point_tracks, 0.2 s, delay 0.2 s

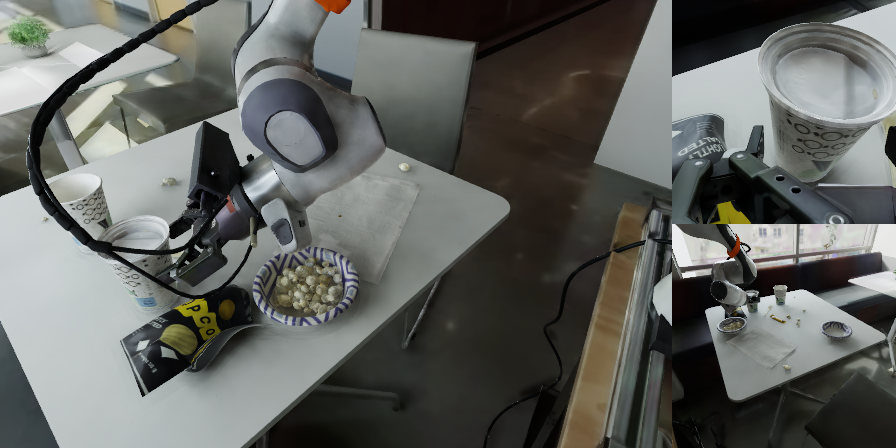R -241 45 605, -85 47 23, -16 -66 73, 87. Camera 482, -3 -78 -62
0: (231.3, 215.3, 0.577)
1: (157.3, 286.1, 0.565)
2: (167.2, 230.6, 0.644)

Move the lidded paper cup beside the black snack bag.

0: (271.2, 161.6, 0.534)
1: (191.9, 237.1, 0.521)
2: (197.6, 184.0, 0.601)
